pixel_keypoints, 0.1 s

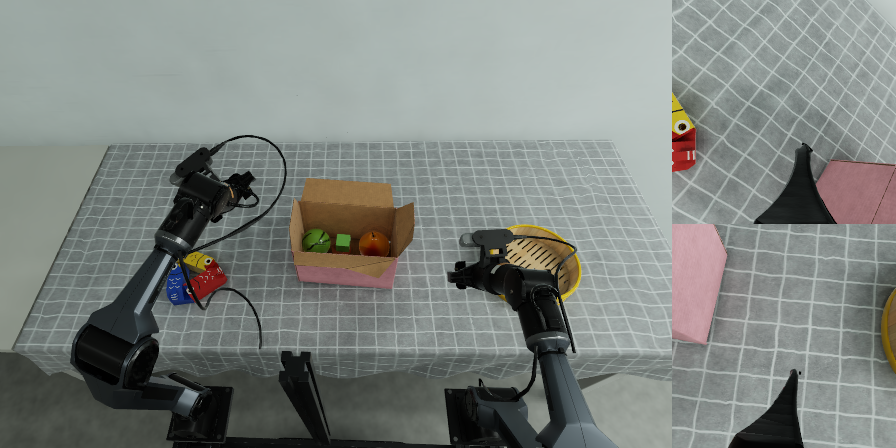R 291 98 838, -1 0 100, 100 -5 1, 60. L -225 -54 850, -4 -1 100, 79 -62 2, 53. Camera 939, -2 -57 -82

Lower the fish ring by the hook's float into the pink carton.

R659581500615570500656567500 L368465516396454516368491510
